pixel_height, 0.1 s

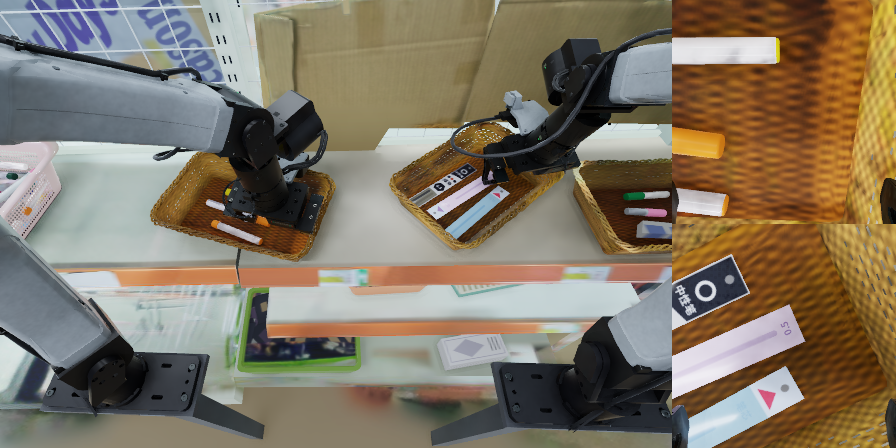R 310 475 439, -7 95 29, 98 0 22, 98. L -105 486 344, 2 99 16, 97 2 -26, 98. Camera 533, -2 82 57, 100 2 0

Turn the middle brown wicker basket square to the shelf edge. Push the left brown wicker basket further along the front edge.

R523196056492503498501 L300216055503487498500
